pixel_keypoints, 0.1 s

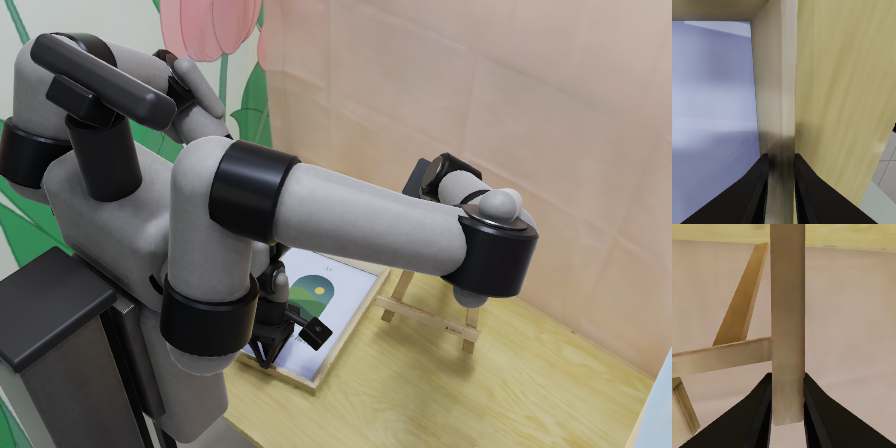R 178 -42 1231, 22 10 97, -86 -46 24, 18. L -119 234 1293, -9 89 46, -45 37 -81, 16. Camera 1097, 0 -72 -69

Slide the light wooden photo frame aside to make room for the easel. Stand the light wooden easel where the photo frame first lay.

R581431513592452515581445511 L441631486434723491440714481
